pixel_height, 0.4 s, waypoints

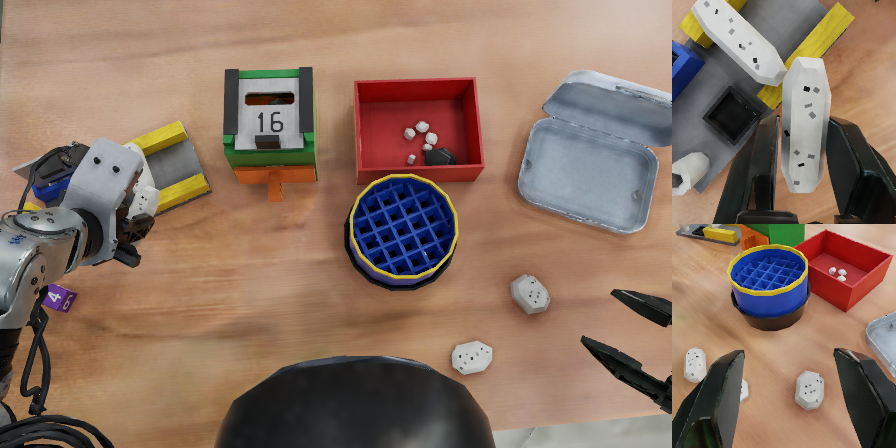R 251 532 45, -72 40 56, 64 9 76, 49. L -224 623 169, 18 90 40, 91 1 -42, 24. Camera 689, 0 97 25, 100 0 0

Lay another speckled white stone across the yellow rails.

R609321157500500500501 L137139086511446502476
